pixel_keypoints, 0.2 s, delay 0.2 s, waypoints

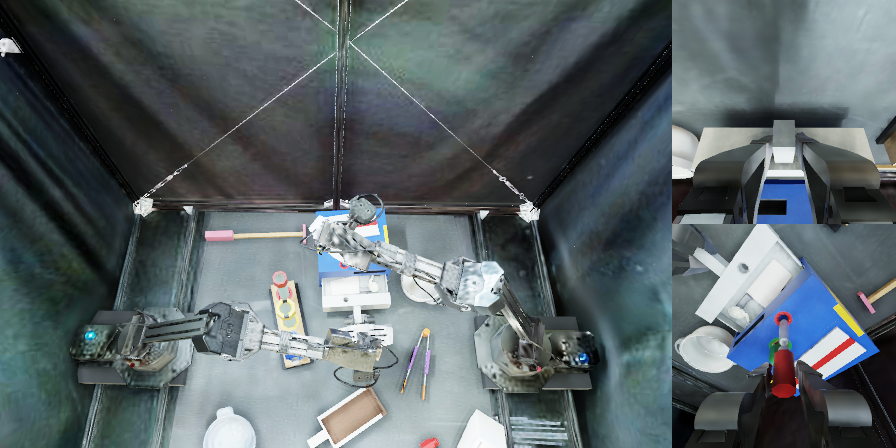R 23 65 1094, 20 19 96, -74 -61 27, 19. L 58 249 1183, -5 -16 99, -100 5 -4, 18. Camera 1228, 2 -44 -90

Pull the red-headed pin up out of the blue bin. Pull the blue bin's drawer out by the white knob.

R499529500512543502506536497 L531722464521689468528688468
